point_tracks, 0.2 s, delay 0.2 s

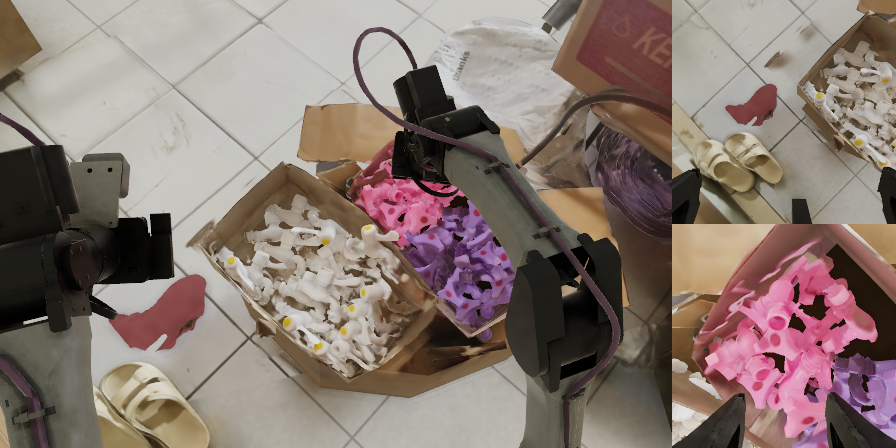R 136 -95 935, 3 2 100, 99 12 -4, 41. L -244 20 669, -4 -9 99, 100 -4 4, 90. Camera 1299, 1 -42 -91
0: (431.4, 153.7, 0.815)
1: (402.7, 162.3, 0.936)
2: (440.8, 166.7, 0.934)
10: (80.5, 257.1, 0.550)
11: (170.4, 239.4, 0.671)
12: (72.9, 243.6, 0.667)

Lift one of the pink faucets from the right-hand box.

0: (423.9, 152.0, 0.850)
1: (398.6, 159.7, 0.971)
2: (435.3, 164.5, 0.968)
